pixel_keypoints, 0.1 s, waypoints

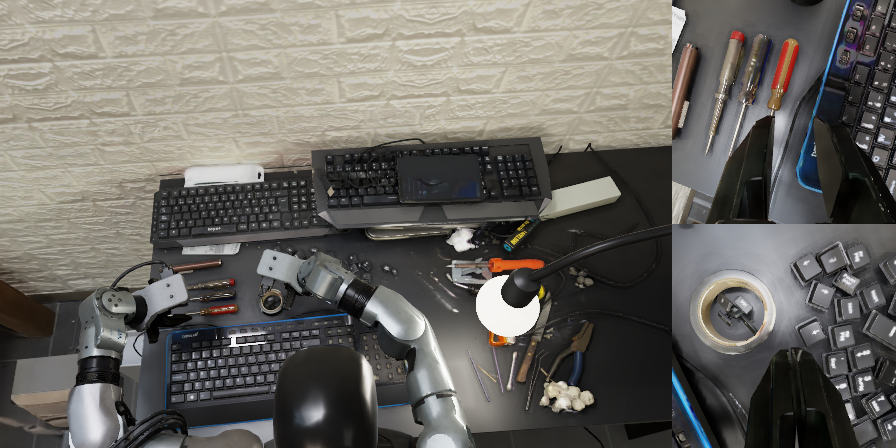R -89 123 1046, -40 25 88, 32 -87 39, 0. L -273 159 964, 50 17 85, 36 85 -38, 22. Camera 1014, -2 -48 -88

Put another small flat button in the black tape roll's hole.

R480574502457595503461581503 L295627499353645501347617499
